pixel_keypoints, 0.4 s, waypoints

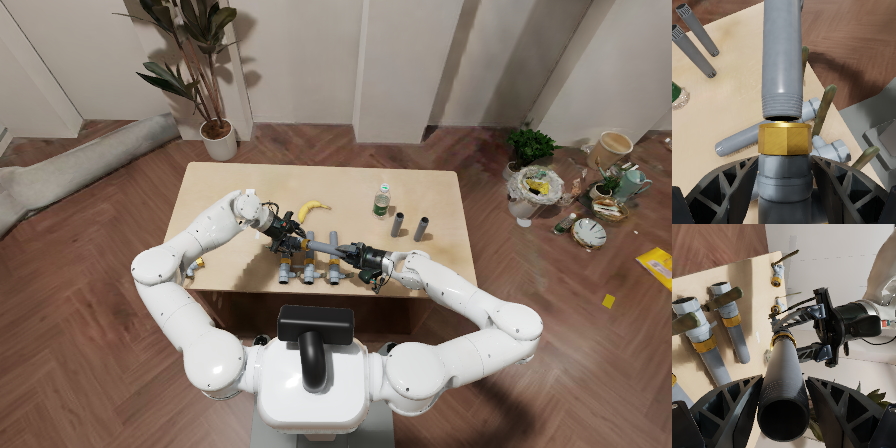R 15 87 1202, -89 -16 44, -26 -61 -75, 33. L -121 66 1271, 64 48 60, -34 88 -33, 40. Camera 1273, 2 -54 -84

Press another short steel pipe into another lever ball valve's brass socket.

R537551503505545498502535508 L439504500463537502467521498
